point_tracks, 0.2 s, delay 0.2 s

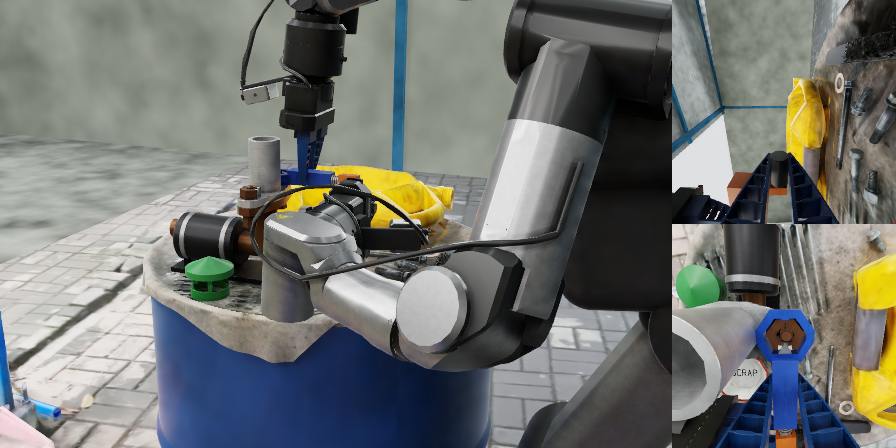R -44 -75 1189, -10 95 31, 31 -26 91, 22. L 49 -23 1163, 40 -26 88, 0 96 28, 15. Camera 430, 0 -96 -29
0: (314.3, 97.0, 1.152)
1: (302.5, 177.9, 1.170)
2: (312.0, 172.2, 1.208)
10: (336.4, 229.9, 1.058)
11: (368.3, 219.8, 1.168)
12: (368.5, 197.0, 1.158)

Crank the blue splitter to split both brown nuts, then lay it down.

0: (314.3, 97.0, 1.154)
1: (305.1, 176.2, 1.182)
2: (309.6, 173.4, 1.201)
10: (339.6, 225.5, 1.072)
11: (371.1, 210.9, 1.180)
12: (371.2, 198.2, 1.174)
